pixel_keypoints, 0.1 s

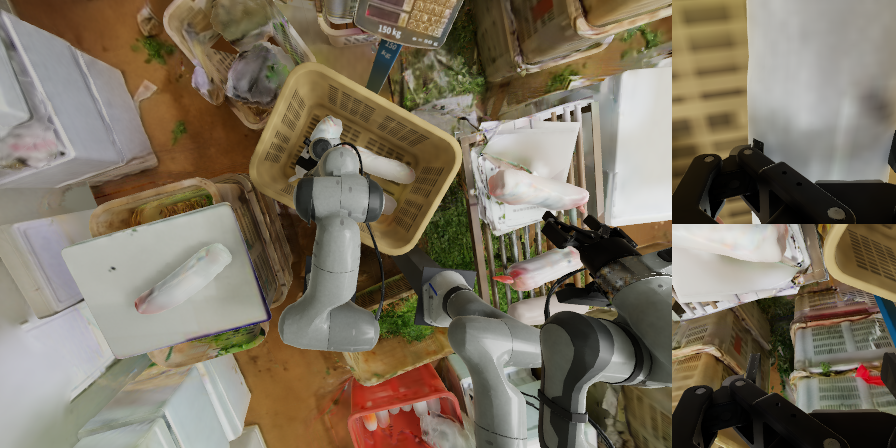R 509 -18 615, 6 -61 79, -99 -10 -1, 87. L -83 -341 1272, -11 -25 96, -83 -50 -23, 82. Camera 1051, 0 18 -98

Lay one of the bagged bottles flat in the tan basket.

L480387510470379504481390504
